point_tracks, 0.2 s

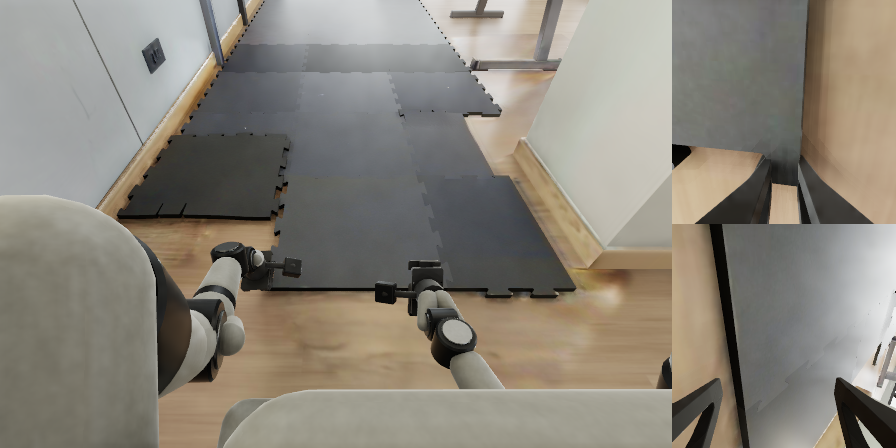R 192 133 785, 0 -11 99, -1 -99 -11, 74. L -183 160 873, 10 57 81, 0 82 -57, 15. Base. Camera 753, 0 -70 -71
0: (431.4, 296.8, 0.665)
1: (416.8, 299.4, 0.790)
2: (417.4, 260.8, 0.779)
10: (252.9, 263.3, 0.775)
11: (265.8, 291.1, 0.863)
12: (267.4, 279.0, 0.883)
base: (0.000, 0.000, 0.000)

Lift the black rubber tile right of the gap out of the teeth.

0: (431.5, 296.7, 0.665)
1: (416.8, 299.4, 0.789)
2: (417.4, 260.6, 0.779)
10: (252.4, 262.6, 0.773)
11: (265.7, 287.5, 0.866)
12: (266.6, 280.5, 0.877)
